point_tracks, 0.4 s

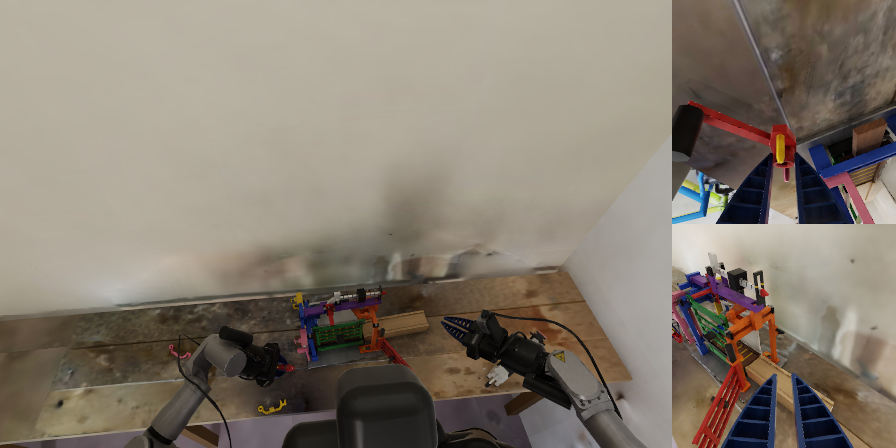R 312 277 977, -71 -24 66, 64 -59 48, 12. L -164 458 1112, 47 44 77, 12 -89 43, 17. Camera 1203, -3 -65 -76
0: (490.0, 342.6, 0.898)
1: (444.2, 326.9, 0.969)
2: (449.8, 318.5, 0.985)
10: (260.9, 362.5, 1.020)
11: (285.8, 361.2, 1.120)
12: (283.7, 373.7, 1.104)

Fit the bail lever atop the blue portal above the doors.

0: (489.9, 342.6, 0.898)
1: (444.2, 326.8, 0.969)
2: (449.7, 318.6, 0.984)
10: (258.7, 364.5, 1.009)
11: (278.3, 350.4, 1.123)
12: (276.9, 356.4, 1.123)
